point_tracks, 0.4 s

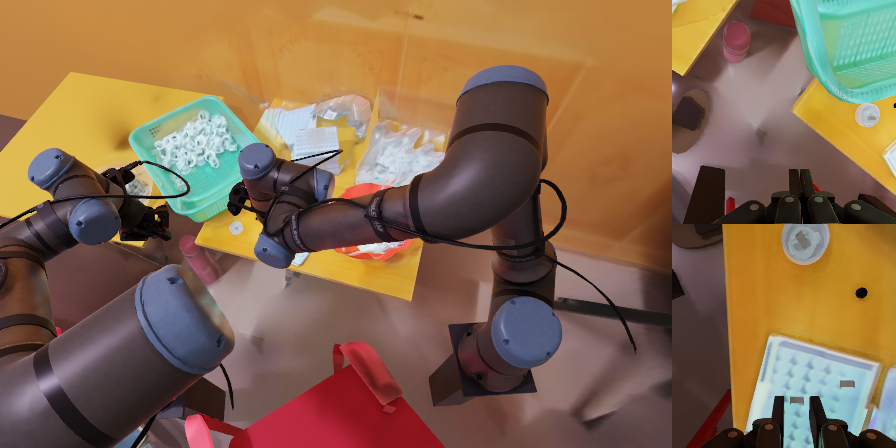R -152 33 1061, 1 51 86, 29 -82 49, 22. L -410 26 968, 29 39 88, 87 -49 -7, 4. Camera 964, -1 -52 -86
0: (271.8, 212.2, 0.958)
1: (275.4, 243.5, 1.051)
2: (281.2, 230.0, 1.072)
10: (128.6, 214.7, 0.863)
11: (169.7, 232.6, 0.968)
12: (161.4, 237.3, 0.969)

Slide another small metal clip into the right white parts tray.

0: (272.6, 213.5, 0.964)
1: (276.1, 244.4, 1.057)
2: (281.9, 231.2, 1.077)
10: (128.6, 214.7, 0.864)
11: (169.8, 232.6, 0.968)
12: (161.4, 237.5, 0.969)
